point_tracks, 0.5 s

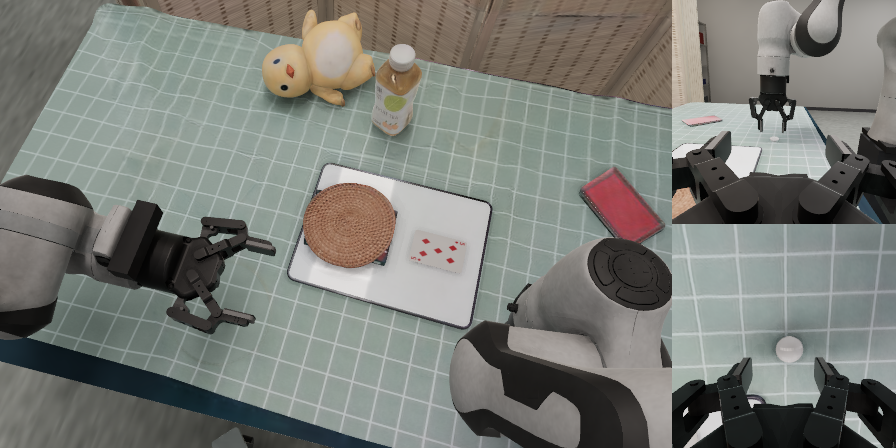R 245 175 729, 0 41 91, -27 88 -40, 56. L -96 75 655, 97 21 -10, -23 89 -39, 85. Camera 785, 0 -41 -91
0: (540.6, 329.1, 0.620)
1: (513.7, 322.9, 0.744)
2: (506.1, 375.4, 0.714)
10: (170.8, 262.7, 0.667)
11: (247.6, 323.7, 0.635)
12: (271.8, 246.1, 0.676)

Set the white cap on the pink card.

0: (548.0, 339.3, 0.615)
1: (519.4, 331.1, 0.739)
2: (512.0, 384.5, 0.709)
